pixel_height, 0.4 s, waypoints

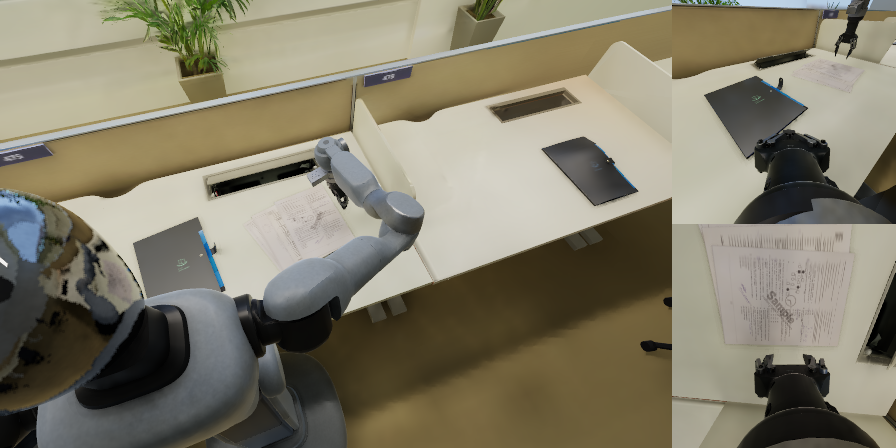R 28 1026 736, 12 99 10, -49 -3 87, 69. L -466 1027 297, 21 63 74, 96 0 -27, 0. Camera 1066, 1 85 53, 100 -1 0

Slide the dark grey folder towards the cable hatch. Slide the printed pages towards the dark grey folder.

R341202034501496495499 L188315030499500500500
